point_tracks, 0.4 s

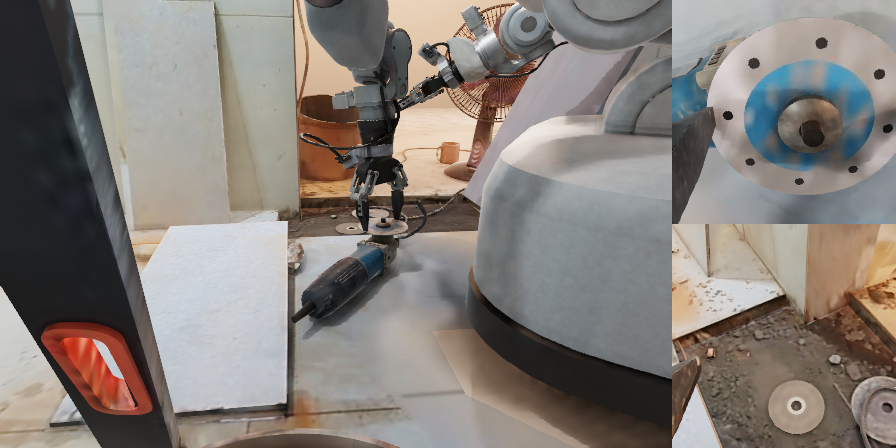R 128 -247 927, -77 40 50, 38 -35 86, 101. L 84 1 772, 7 96 27, 73 -24 64, 84. Camera 379, 0 -94 -34
0: (442.6, 80.4, 0.867)
1: (386.4, 115.2, 0.875)
2: (400.8, 108.7, 0.979)
10: (378.8, 159.3, 0.739)
11: (399.6, 218.3, 0.806)
12: (362.0, 231.8, 0.739)

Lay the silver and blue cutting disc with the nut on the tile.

10: (379.3, 156.3, 0.737)
11: (398.9, 216.2, 0.801)
12: (363.8, 228.7, 0.739)
